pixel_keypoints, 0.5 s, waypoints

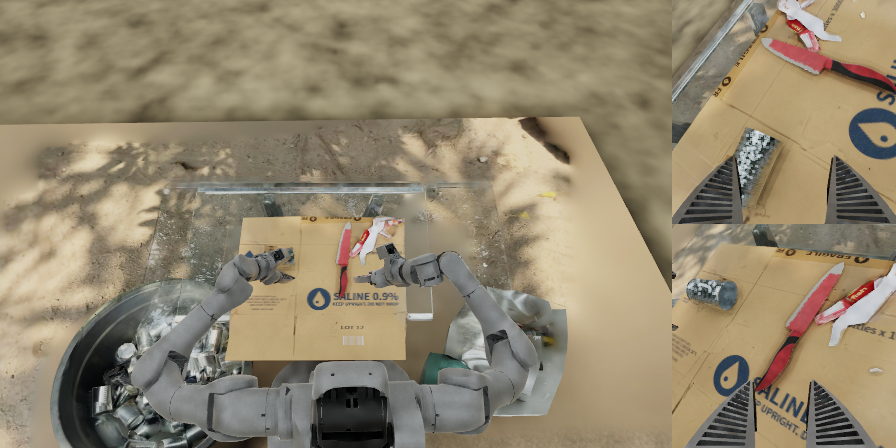R 100 186 1360, -46 18 87, 84 -23 49, 58. L -186 152 1390, 27 7 96, 51 83 -20, 98. Camera 1377, 0 -54 -84

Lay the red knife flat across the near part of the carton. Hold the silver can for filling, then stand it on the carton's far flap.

R531557531507567536529564529 L441543517455574514444525519
